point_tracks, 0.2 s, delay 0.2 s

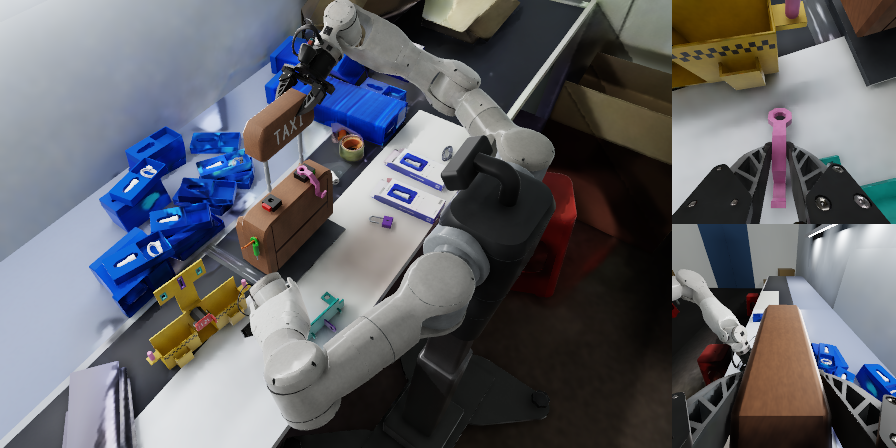R -110 -270 1207, -53 84 -13, -81 -45 38, 60. L -180 272 1323, -18 41 89, 81 -46 38, 14. Camera 1227, 0 -64 -77
0: (316.4, 69.5, 1.222)
1: (302.7, 116.3, 1.191)
2: (276.5, 104.0, 1.222)
10: (270.0, 317.3, 1.216)
11: (272.3, 325.2, 1.330)
12: (261.2, 332.1, 1.317)

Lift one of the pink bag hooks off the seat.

0: (316.4, 69.5, 1.222)
1: (295.9, 113.1, 1.199)
2: (283.1, 107.1, 1.214)
10: (270.3, 317.2, 1.218)
11: (270.4, 326.5, 1.329)
12: (263.8, 330.6, 1.322)
